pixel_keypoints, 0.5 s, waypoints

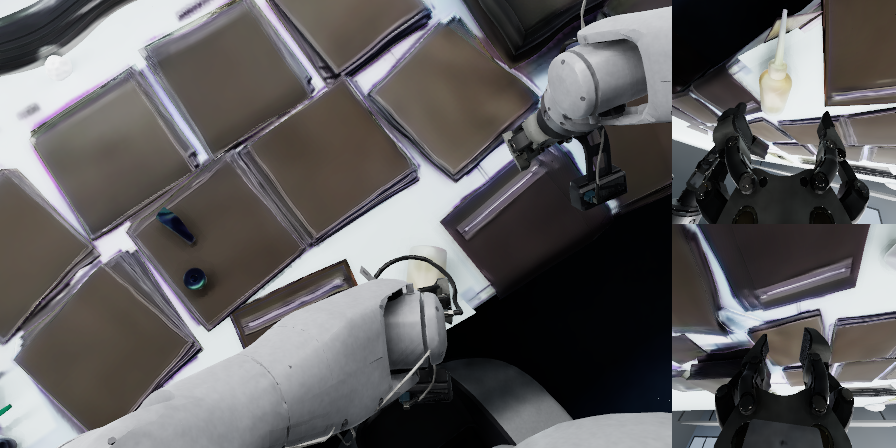R 286 -112 877, 0 21 98, -91 40 -9, 45. L 104 111 849, 20 1 98, -97 13 20, 89. Camera 963, 0 -21 -98

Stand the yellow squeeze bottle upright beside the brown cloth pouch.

R722339500711375500674399500 L581626533551600527623612529
